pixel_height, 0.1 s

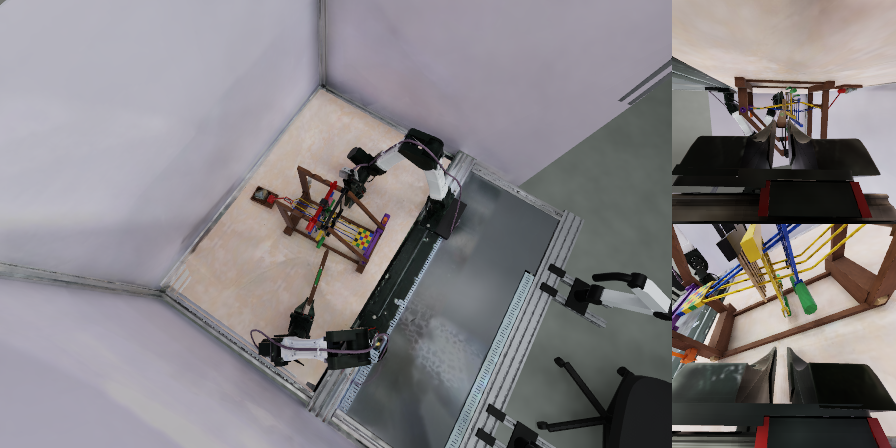R 57 1258 457, -56 14 -82, -74 36 57, 15. L -90 1184 50, 21 70 68, -95 -1 31, 16. Camera 1298, 1 96 28, 100 -1 0

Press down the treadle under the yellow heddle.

R351198063493509479501 L309303114500500500484
